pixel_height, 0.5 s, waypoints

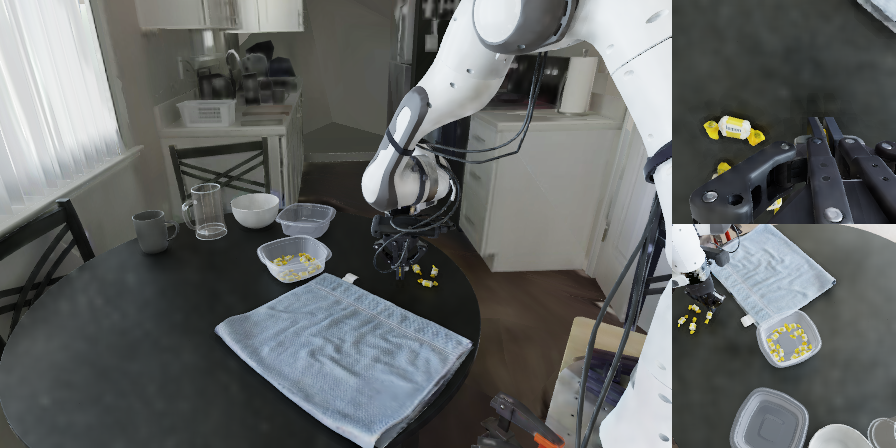R 147 530 899, 3 100 -1, -98 3 19, 7. Camera 562, -1 40 92, 100 2 0

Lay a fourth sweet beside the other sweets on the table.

R396273027500502503529
